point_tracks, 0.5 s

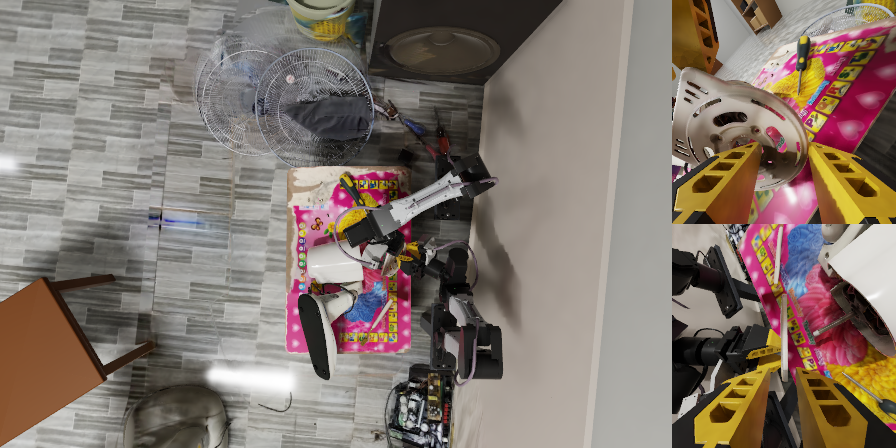R 159 74 1378, 25 47 84, -81 -37 45, 24. L 213 90 1467, -80 -42 43, 60 -58 55, 45. Camera 1529, 0 -4 -100
0: (383.1, 230.4, 1.277)
1: (396.4, 252.3, 1.368)
2: (383.6, 246.4, 1.388)
10: (438.5, 270.3, 1.415)
11: (409.5, 246.4, 1.485)
12: (398.7, 259.1, 1.448)

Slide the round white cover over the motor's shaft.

0: (383.6, 231.5, 1.282)
1: (397.0, 253.2, 1.373)
2: (384.3, 247.2, 1.393)
10: (438.5, 270.3, 1.414)
11: (408.3, 247.8, 1.480)
12: (400.0, 257.6, 1.452)
